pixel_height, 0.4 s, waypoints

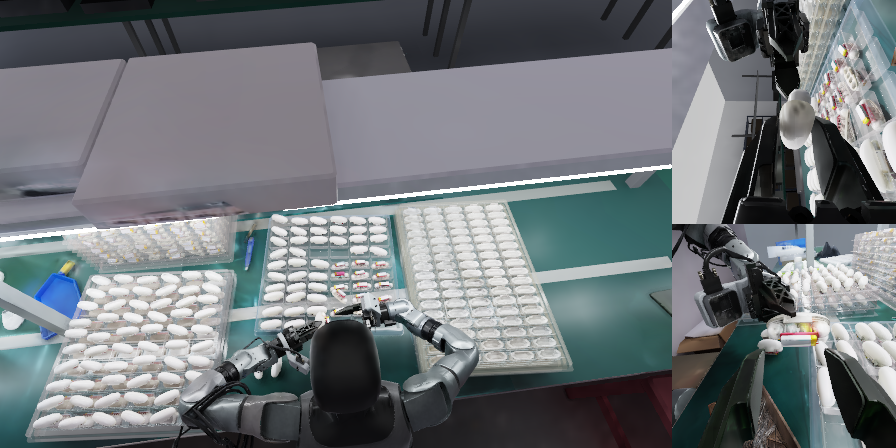R -13 934 326, -99 4 -16, -15 16 98, 43. L -71 934 316, 86 10 51, -7 100 -7, 22. Camera 1079, -2 82 57, 100 3 0

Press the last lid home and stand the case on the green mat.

R349317169499502499499 L318326145500500500494
